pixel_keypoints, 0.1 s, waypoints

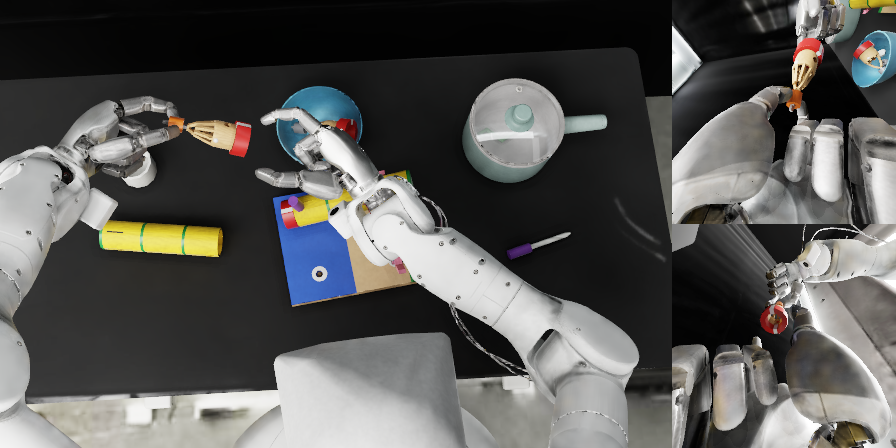R -98 -107 1105, -100 -4 8, -6 95 -30, 68, tips -65 -52 201, -62 -132 200, -30 -76 98, -10 -80 92, 9 -86 81. L -223 -138 1057, 99 -7 14, -16 -57 81, 14, tips -42 85 189, -43 109 191, -25 80 96, -5 82 91, 13 87 82. Camera 1283, 0 -26 -96

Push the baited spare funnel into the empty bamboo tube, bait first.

R520401502441344492433427483t500499500i501501500m500500500 L252360500341346498341360503t500500500i500500500m500500500
